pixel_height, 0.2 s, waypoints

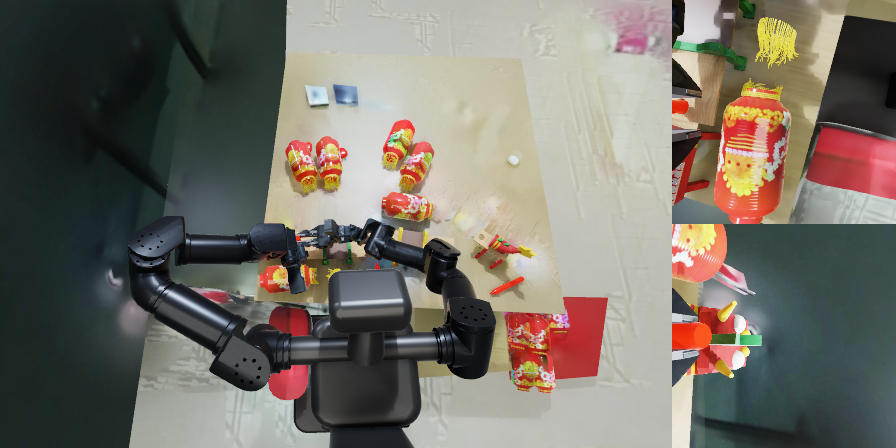R -144 1171 338, -97 25 -3, -3 0 100, 19. L -143 1086 234, 0 100 0, -98 0 -22, 25. Camera 1326, -1 95 32, 100 1 0

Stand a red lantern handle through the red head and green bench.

R301240149499500499481 L298262240500500500501
